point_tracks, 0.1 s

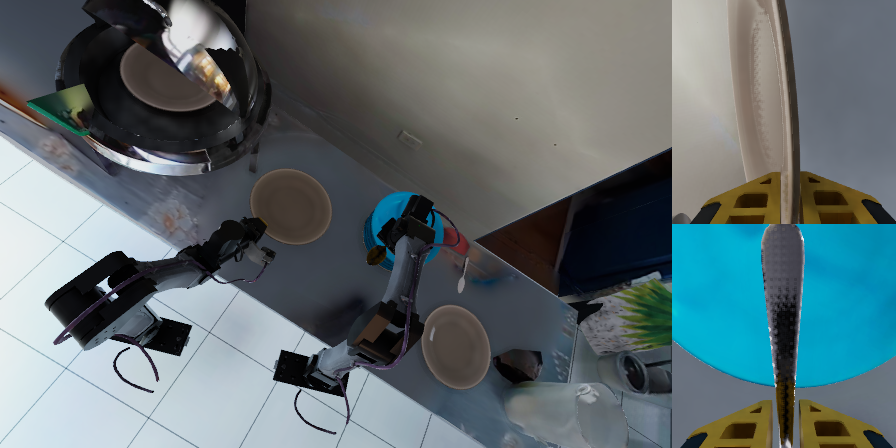R 164 51 969, -2 14 99, 67 74 -9, 9. L -209 5 934, 48 -39 79, -54 58 61, 4. Camera 988, 28 -36 -89
0: (400.0, 236.9, 0.850)
1: (388.0, 237.6, 0.970)
2: (394.6, 244.7, 0.967)
10: (232.5, 244.1, 0.840)
11: (261.4, 228.2, 0.942)
12: (264.8, 223.3, 0.927)

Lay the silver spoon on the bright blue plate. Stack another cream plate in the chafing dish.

0: (413.7, 228.2, 0.859)
1: (401.8, 227.7, 0.979)
2: (406.5, 232.6, 0.978)
10: (233.9, 241.9, 0.833)
11: (264.7, 223.3, 0.927)
12: (267.1, 219.4, 0.913)
